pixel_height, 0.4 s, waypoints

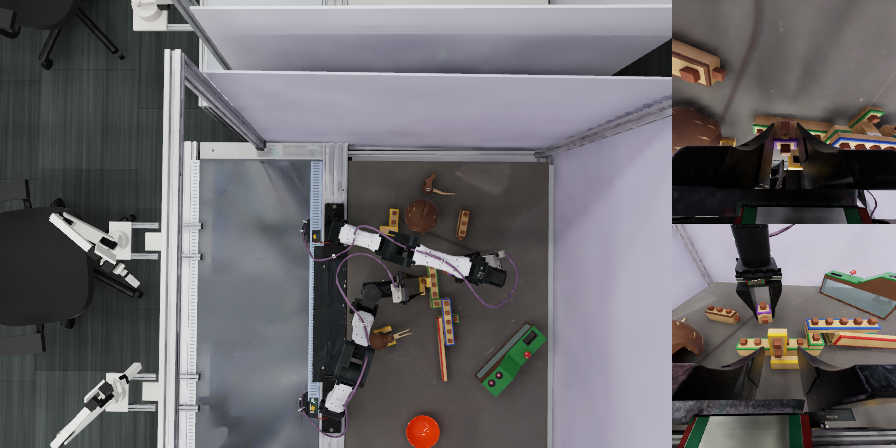R 234 1920 -167, 100 1 10, 10 0 -100, 52. L 357 1941 -112, 6 100 2, 27 0 -96, 31. Camera 2009, -3 100 2, 100 3 0

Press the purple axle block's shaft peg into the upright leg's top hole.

R419285089500500500501 L452278077502528489469
